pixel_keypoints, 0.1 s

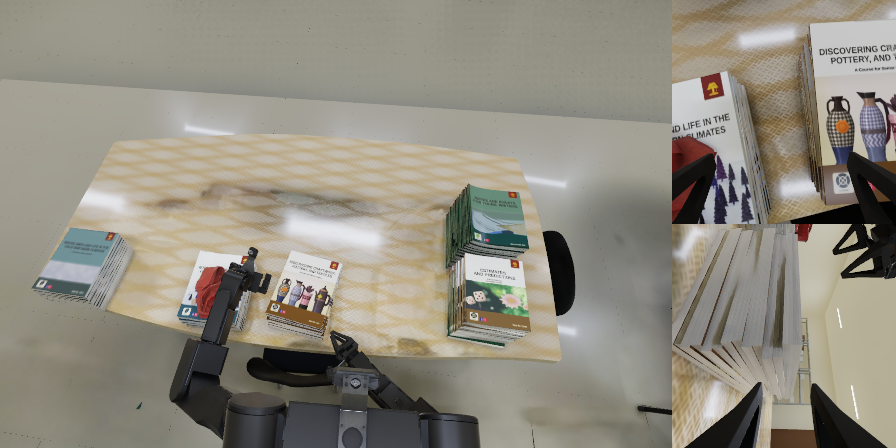R -9 393 1386, -66 -62 42, 2 -58 -82, 36. L -281 183 1375, 16 4 99, 94 28 -17, 99. Camera 1474, 2 -57 -82

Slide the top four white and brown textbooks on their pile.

R516700515493666511494658518 L406583500434585501405571499
